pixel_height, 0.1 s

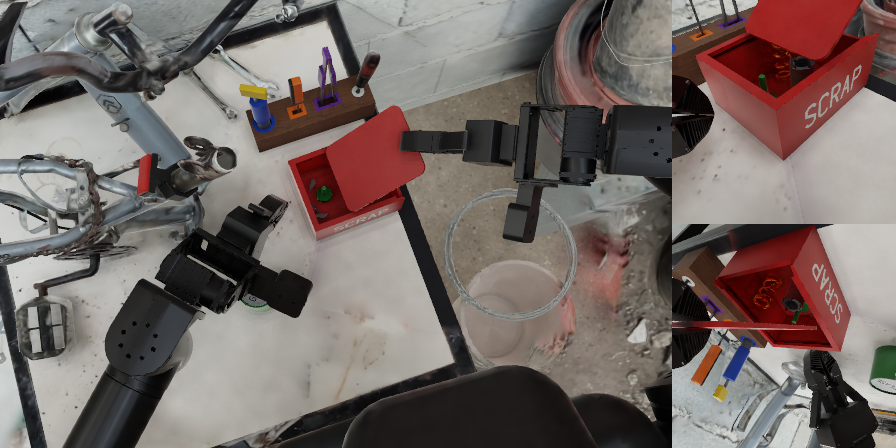R 104 892 335, -83 52 22, -56 -80 -21, 4. L -90 992 268, 34 71 62, -35 70 -62, 0. Camera 1041, 0 97 23, 100 0 0

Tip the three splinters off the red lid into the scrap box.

R423139138495500513496 L277206049500500500500
